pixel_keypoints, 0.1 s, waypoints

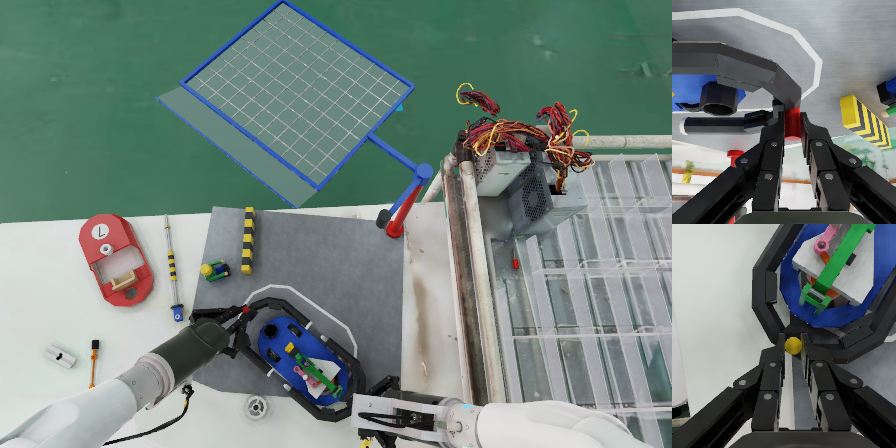R 42 346 778, -53 25 81, 12 -93 36, 13. L -187 181 836, 37 -21 90, -78 -60 18, 13. Camera 918, 4 -34 -94

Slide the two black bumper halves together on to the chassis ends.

R562790516521782519522767512 L377672517411628513418638516
